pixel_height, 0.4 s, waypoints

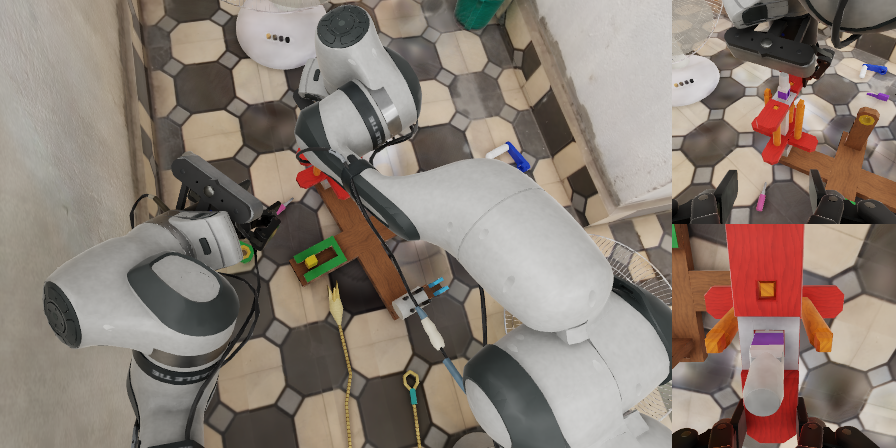R 111 774 448, 19 97 14, -50 -2 86, 41. L -72 654 246, 44 66 61, 81 0 -59, 60. Camera 1003, 8 95 30, 100 -8 0

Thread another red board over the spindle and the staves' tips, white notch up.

R359130228500500500510 L260197349500500500501
